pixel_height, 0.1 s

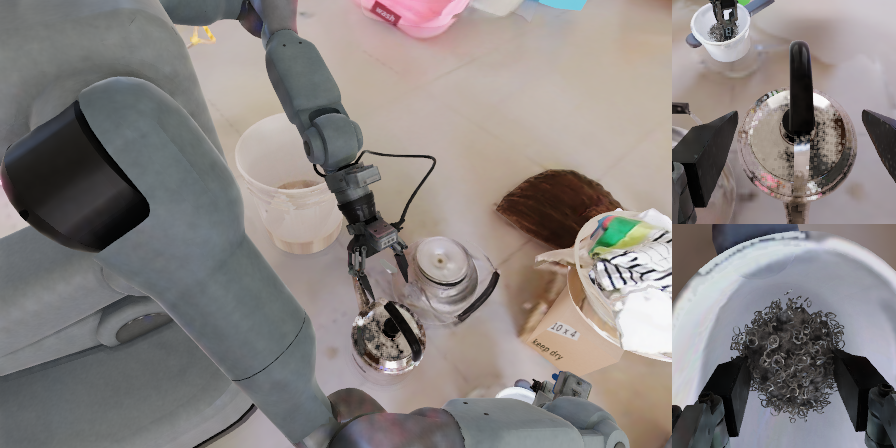R 397 862 85, 16 98 14, 83 -5 -56, 49. L 103 607 280, 37 68 -63, -86 0 -51, 75. Camera 913, 0 82 58, 100 0 0

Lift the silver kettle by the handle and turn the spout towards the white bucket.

R516420040500500500462 L387277335499501499506
